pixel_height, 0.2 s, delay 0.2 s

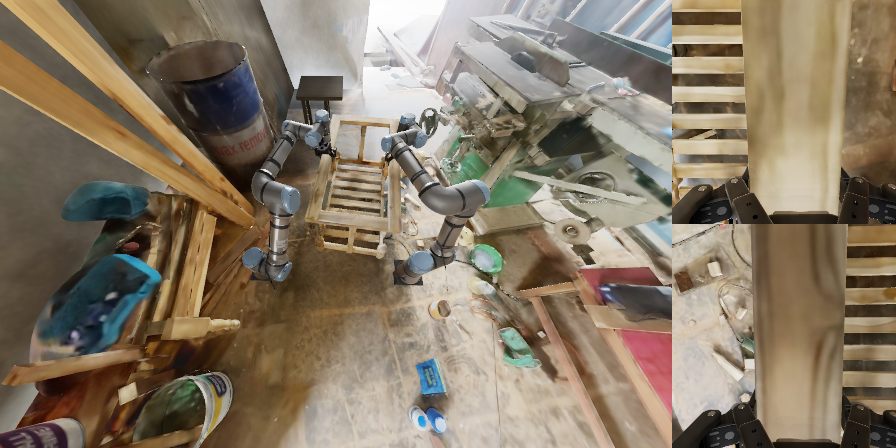R 371 891 930, 2 100 -4, -99 3 15, 70. L -70 898 992, 3 100 4, -99 3 16, 73. Camera 1390, -1 87 49, 100 1 0

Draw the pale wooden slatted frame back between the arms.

R395163523501500500483 L327157521502500499484
